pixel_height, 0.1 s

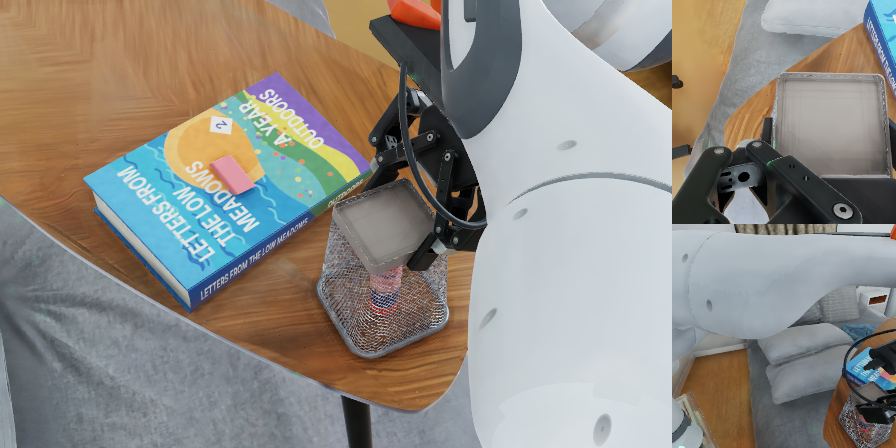R 50 652 479, -52 80 -31, -47 4 88, 76. Camera 760, 0 80 60, 100 0 0

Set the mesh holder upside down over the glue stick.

R393231107500500500465
